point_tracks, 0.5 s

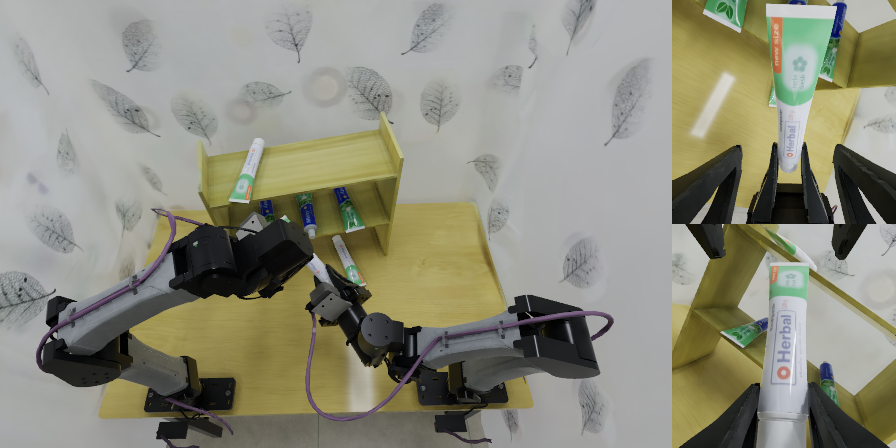R -24 106 774, -52 -72 46, 71 -67 -24, 29. L -83 66 714, 27 -4 96, 71 -67 -22, 60. Camera 959, -2 -57 -82
0: (356.4, 324.9, 0.719)
1: (316.2, 283.1, 0.780)
2: (333.0, 267.9, 0.768)
10: (263.4, 268.8, 0.598)
11: (306.8, 245.2, 0.705)
12: (277.7, 272.7, 0.723)

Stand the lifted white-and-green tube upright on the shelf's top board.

0: (356.4, 325.0, 0.719)
1: (317.9, 281.7, 0.779)
2: (331.2, 269.6, 0.770)
10: (275.1, 265.6, 0.632)
11: (315.9, 243.6, 0.737)
12: (286.7, 268.4, 0.757)
